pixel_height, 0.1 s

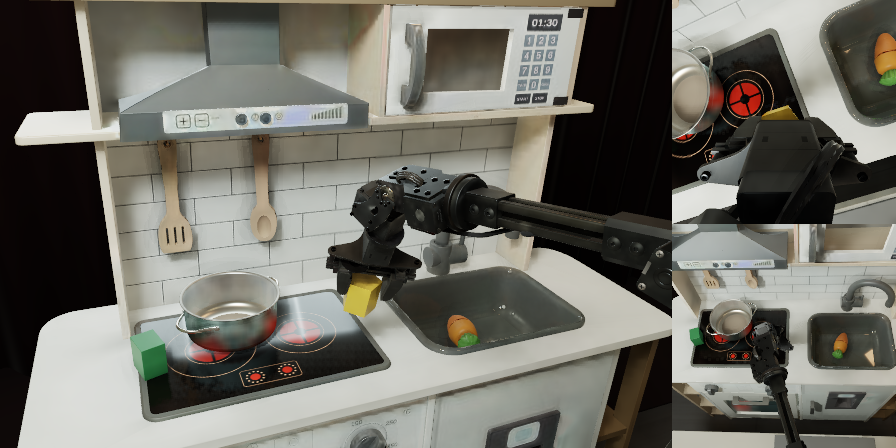R 40 309 559, -14 88 45, 99 15 2, 38. Camera 407, 1 39 92, 100 -2 0

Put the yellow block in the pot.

R333279101504502508462
